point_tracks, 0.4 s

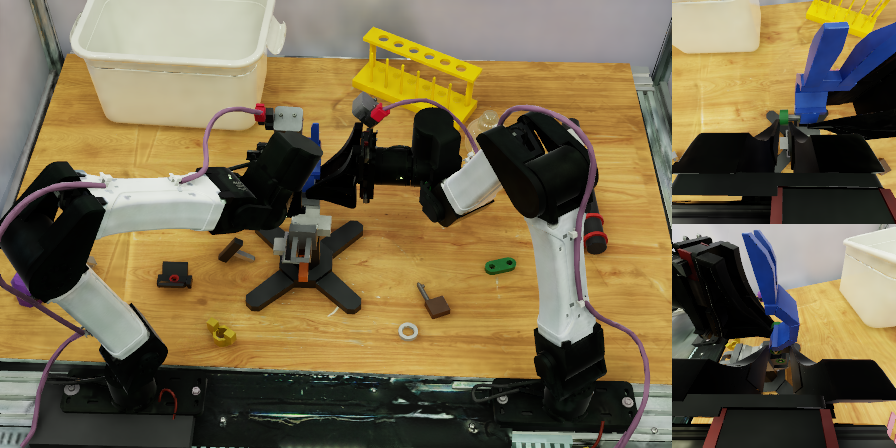R -31 -64 1432, -100 -5 4, 6 -64 77, 30. L -81 -54 1417, 7 -35 93, 100 7 -4, 12. Camera 1199, 0 -64 -77
0: (394.2, 185.8, 1.427)
1: (314.6, 191.9, 1.412)
2: (317.2, 172.3, 1.451)
10: (272.2, 215.9, 1.305)
11: (293.0, 189.2, 1.416)
12: (271.8, 187.7, 1.417)

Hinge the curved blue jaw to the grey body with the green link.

0: (394.2, 185.9, 1.427)
1: (315.4, 185.9, 1.424)
2: (316.4, 178.0, 1.439)
10: (278.8, 214.8, 1.304)
11: (294.6, 188.7, 1.416)
12: (281.4, 188.0, 1.417)
